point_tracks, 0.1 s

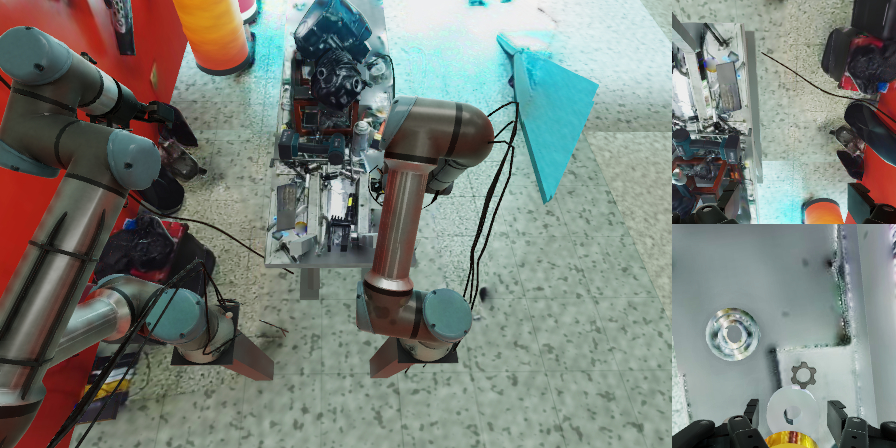R 200 -112 1410, -2 47 88, -99 -15 6, 60. L -414 -222 775, -2 1 100, -100 2 -2, 87. Camera 1203, 2 -47 -88
0: (390.1, 178.9, 1.305)
1: (395.4, 197.7, 1.408)
2: (375.7, 194.9, 1.413)
10: (116.4, 104.9, 0.655)
11: (125.0, 124.0, 0.774)
12: (173.8, 123.6, 0.776)

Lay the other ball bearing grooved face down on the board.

0: (390.0, 179.2, 1.308)
1: (390.2, 197.3, 1.413)
2: (380.5, 195.8, 1.415)
